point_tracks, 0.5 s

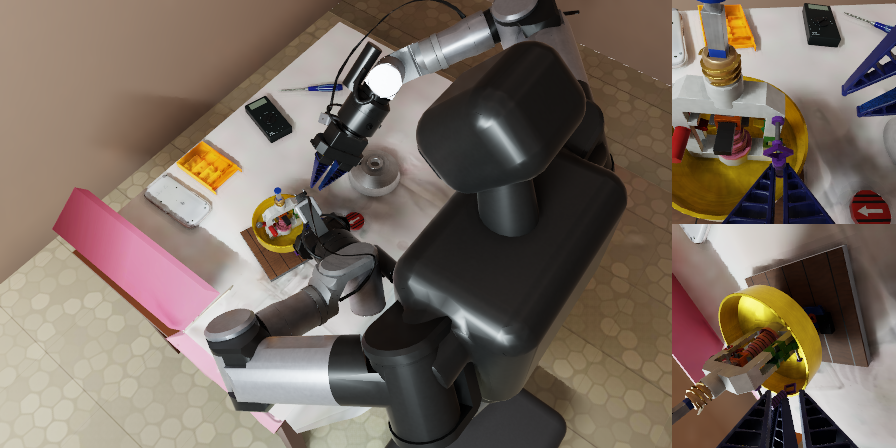R -42 -87 1203, -55 69 48, 78 20 60, 21. L -62 -9 1190, -41 -41 82, 82 -55 14, 8. Camera 1153, -1 -50 -86
0: (347.2, 143.7, 1.145)
1: (309.5, 182.3, 1.191)
2: (324.3, 186.9, 1.215)
10: (329.7, 243.8, 1.092)
11: (313.2, 216.3, 1.192)
12: (302.6, 223.3, 1.188)

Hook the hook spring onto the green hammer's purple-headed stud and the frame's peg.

0: (347.1, 143.6, 1.145)
1: (309.6, 182.3, 1.191)
2: (324.2, 186.8, 1.215)
10: (328.2, 244.8, 1.099)
11: (310.7, 218.3, 1.198)
12: (303.1, 223.1, 1.195)
